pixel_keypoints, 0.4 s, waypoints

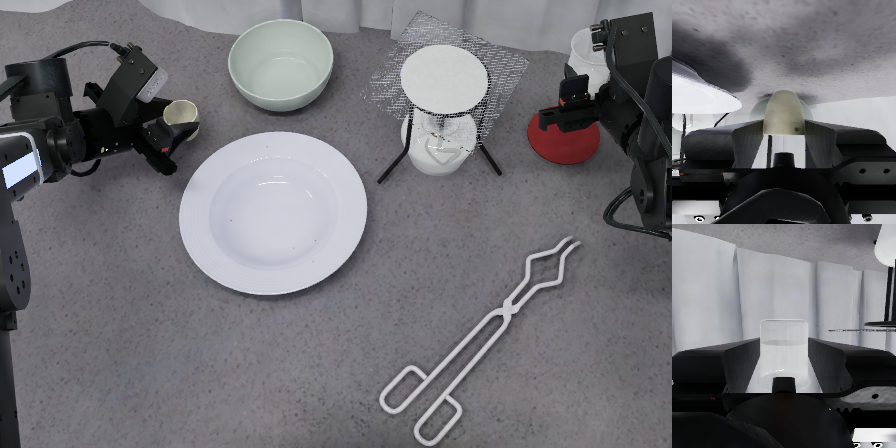R 280 -171 908, -18 -61 77, -98 20 -7, 46. L -192 -131 1015, 67 -25 70, -66 -63 41, 41. Camera 877, -4 -49 -87

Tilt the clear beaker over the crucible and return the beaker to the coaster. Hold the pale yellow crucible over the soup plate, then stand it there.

R773318449725230451707237453 L268363473357336458365353474
